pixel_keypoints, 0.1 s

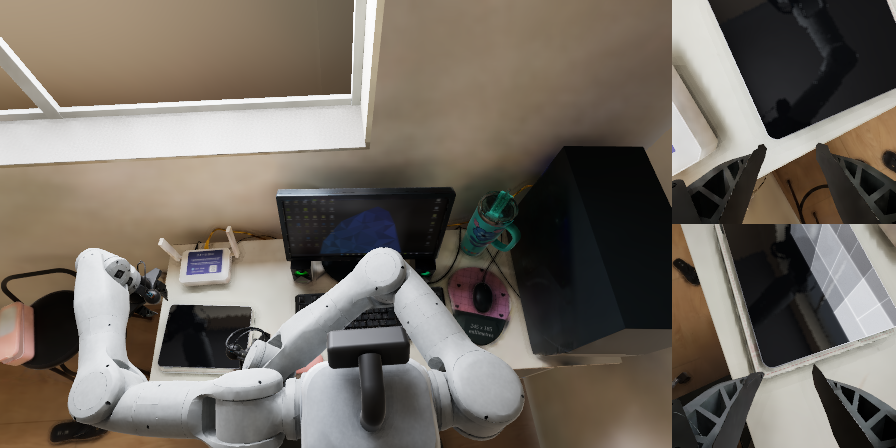R -244 370 1065, -39 27 88, 36 -84 41, 48. L -507 236 1133, 16 51 84, -42 81 -41, 48. Camera 1176, -1 -48 -88

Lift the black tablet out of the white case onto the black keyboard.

R420708502404719503415688500 L303598500321634502333607499
